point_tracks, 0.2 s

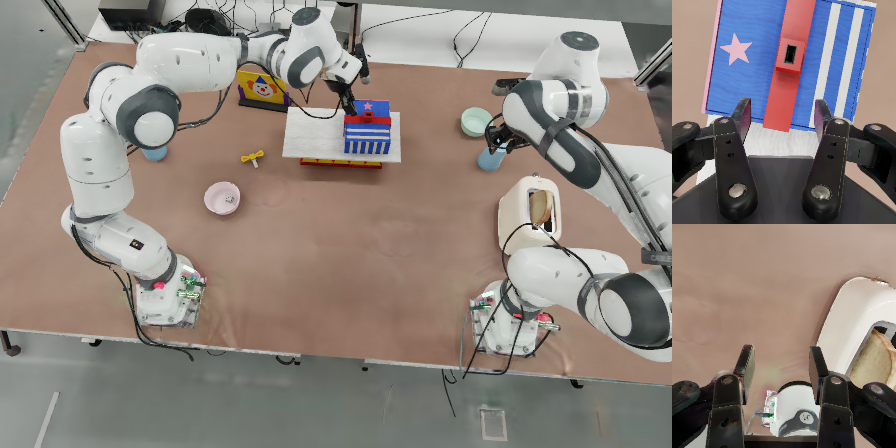R 446 -200 1017, -2 40 91, 99 -10 6, 40. L 50 -368 1181, 34 32 88, 15 91 -39, 50. Camera 1190, 2 -40 -92
0: (522.2, 120.6, 0.907)
1: (490.6, 150.7, 1.015)
2: (512.1, 148.7, 1.019)
10: (339.1, 81.5, 1.075)
11: (353.9, 115.5, 1.167)
12: (350.1, 98.0, 1.195)

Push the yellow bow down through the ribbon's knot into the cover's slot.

0: (522.1, 120.6, 0.907)
1: (490.7, 150.7, 1.015)
2: (512.0, 148.7, 1.019)
10: (324.3, 83.1, 1.065)
11: (341.3, 117.2, 1.155)
12: (332.7, 102.2, 1.187)
